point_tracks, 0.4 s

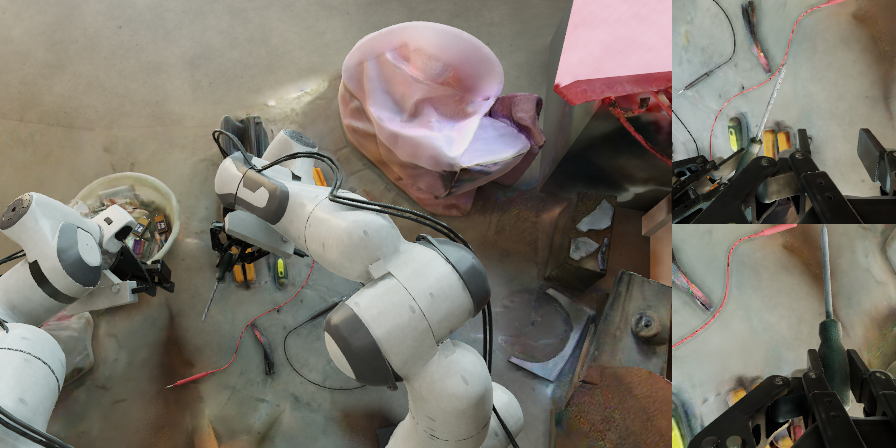R -235 85 1234, -50 71 50, -87 -40 -30, 24. L -349 128 1150, 39 43 81, -92 21 33, 41. Camera 1315, 0 -40 -92
0: (249.3, 223.9, 1.174)
1: (235.0, 267.5, 1.241)
2: (216.1, 259.8, 1.228)
10: (118.5, 265.8, 1.052)
11: (148.1, 291.1, 1.160)
12: (173.1, 285.8, 1.140)

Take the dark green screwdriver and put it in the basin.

0: (229.9, 217.4, 1.187)
1: (213.6, 261.1, 1.248)
2: (200.6, 257.1, 1.236)
10: (129.3, 255.4, 1.082)
11: (161.8, 279.2, 1.189)
12: (183.9, 277.8, 1.161)
